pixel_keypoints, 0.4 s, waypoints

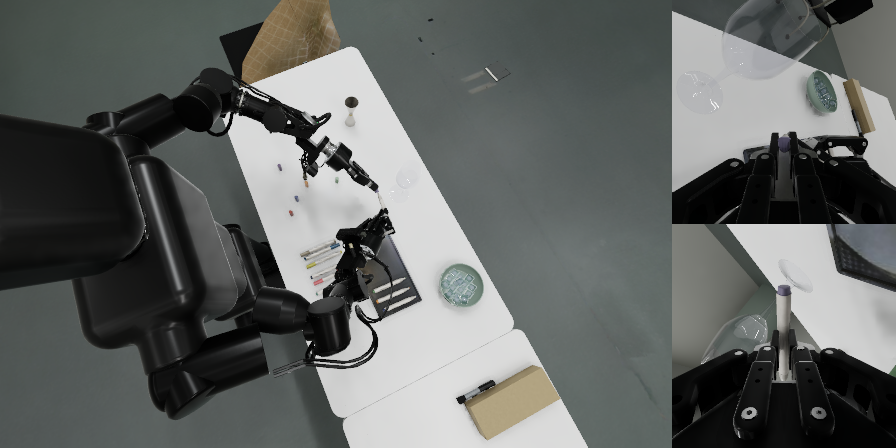R 148 -35 959, 43 -71 56, -76 4 64, 11. L 113 -115 928, 76 56 32, 4 45 -89, 12. Camera 1012, 0 -27 -96

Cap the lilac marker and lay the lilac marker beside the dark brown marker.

R533525499550482502544483496 L508408502539447507537444496
